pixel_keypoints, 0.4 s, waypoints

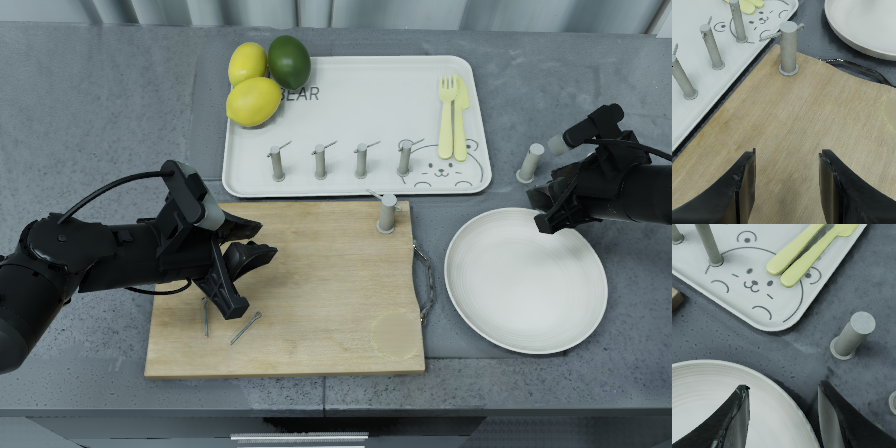R 253 -43 725, -39 -9 92, 80 -52 29, 34. L -85 20 660, 70 -5 71, 51 74 -45, 29. Camera 705, -1 -51 -86

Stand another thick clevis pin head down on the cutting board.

R830454506727466508763433508 L269577446385572471358524468
